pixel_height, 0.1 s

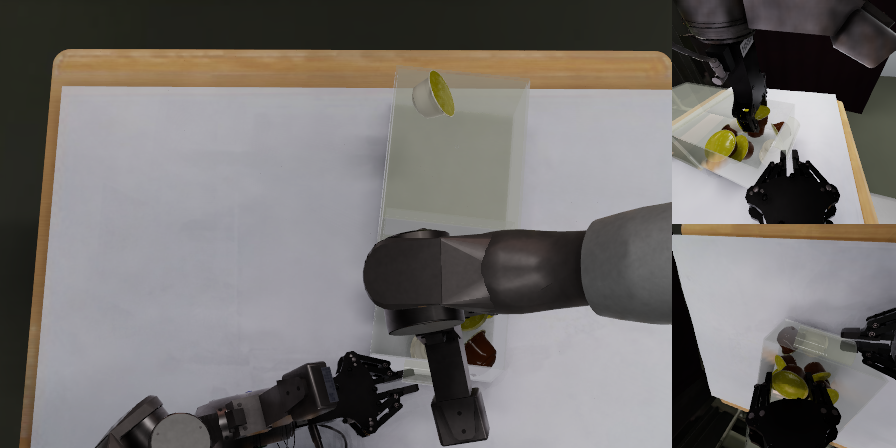R 140 1138 244, 28 95 12, -95 29 -9, 51. L 77 1161 168, 93 26 26, 26 0 -96, 9. Camera 1235, 0 96 29, 100 0 0

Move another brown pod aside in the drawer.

R456316089493492513459 L407382074500500500491
